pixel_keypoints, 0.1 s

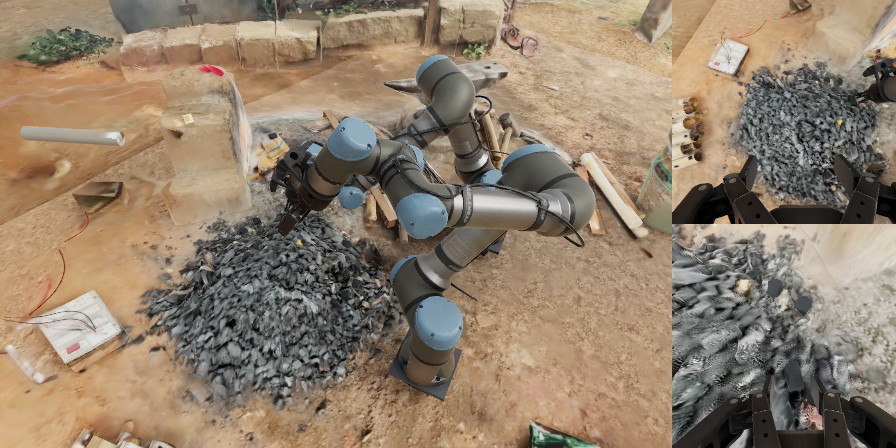R -176 -24 1486, -35 63 69, 10 -71 70, 45. L -99 -6 972, -44 45 78, 49 -60 63, 88. Camera 1289, 0 -70 -71

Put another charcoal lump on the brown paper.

R459457506449504502451481507
